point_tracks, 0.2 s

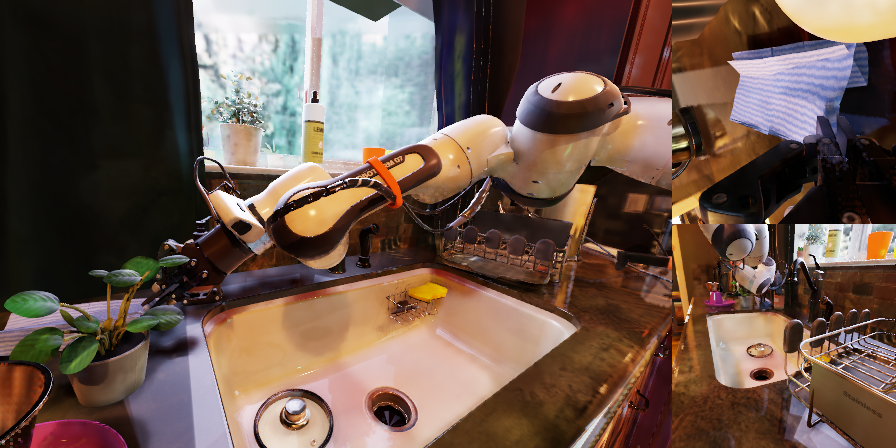R -292 125 431, -78 61 -13, 56 78 28, 9. Camera 281, 7 -98 -20
0: (216.6, 254.6, 0.446)
1: (147.3, 295.2, 0.427)
2: (160.8, 307.6, 0.435)

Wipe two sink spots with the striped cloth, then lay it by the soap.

0: (217.3, 249.8, 0.455)
1: (150.7, 288.3, 0.440)
2: (159.8, 297.3, 0.445)
